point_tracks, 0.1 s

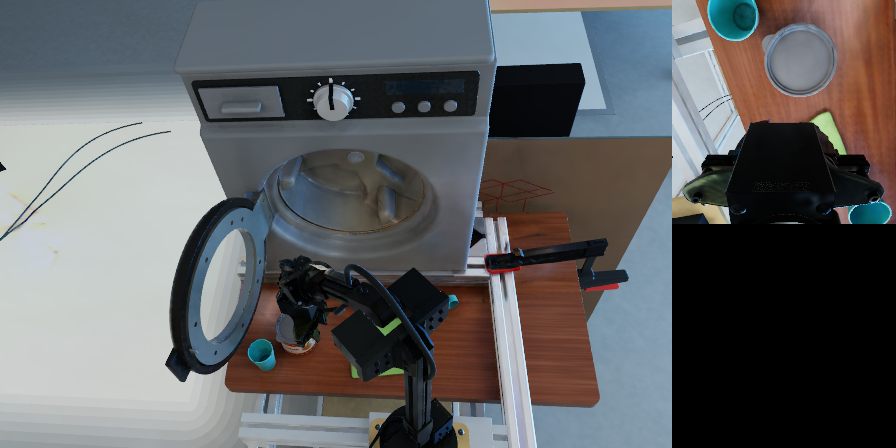R -33 161 897, 11 60 80, 32 -78 54, 23. Camera 918, -12 -58 -81
0: (303.1, 288.3, 0.801)
1: (310.3, 339.3, 0.885)
2: (319.7, 315.2, 0.908)

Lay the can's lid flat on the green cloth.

0: (290.9, 291.1, 0.815)
1: (301.9, 340.7, 0.899)
2: (306.2, 315.7, 0.924)
